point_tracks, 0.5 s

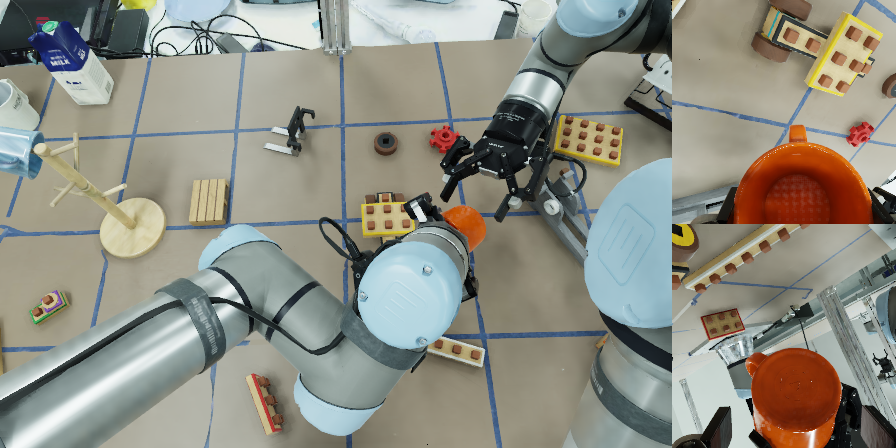R 195 -21 633, -50 86 -8, 70 35 -62, 86. L 161 19 618, 35 -12 93, -48 -88 6, 77. Camera 802, -5 -42 -91
0: (508.0, 140.7, 0.643)
1: (438.7, 198.5, 0.666)
2: (503.3, 222.4, 0.600)
10: (437.7, 252.8, 0.506)
11: (431.7, 207.8, 0.621)
12: (465.2, 267.5, 0.615)

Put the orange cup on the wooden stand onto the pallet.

0: (510.6, 137.6, 0.644)
1: (441.4, 195.4, 0.666)
2: (506.2, 218.9, 0.601)
10: (437.6, 252.9, 0.507)
11: (438.6, 220.2, 0.620)
12: (458.1, 255.2, 0.616)
